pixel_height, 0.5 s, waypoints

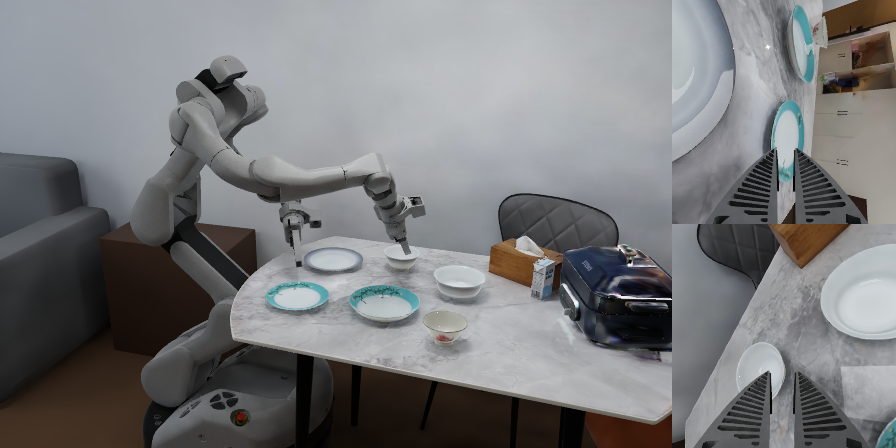R 219 733 1801, 30 79 53, 18 50 -85, 30. L -118 783 1807, 14 44 -89, 0 -89 -45, 21. Camera 851, 0 34 94, 100 0 0

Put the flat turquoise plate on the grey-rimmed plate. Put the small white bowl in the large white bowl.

R409247112499498502501 L296264060498500505501
